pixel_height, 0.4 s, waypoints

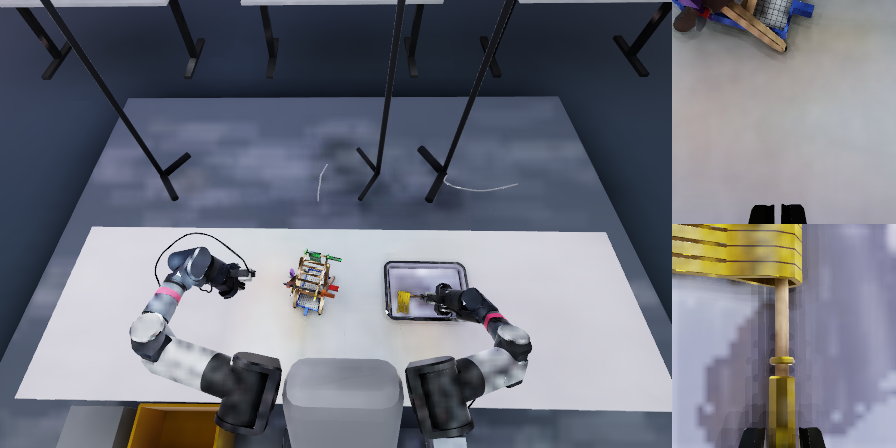R 378 1368 487, -39 83 39, 13 -36 92, 13. L -353 1183 468, 42 91 0, -1 0 -100, 0. Camera 1400, -1 85 53, 100 1 0

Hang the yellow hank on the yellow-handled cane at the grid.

R431298031500500500487 L242287217
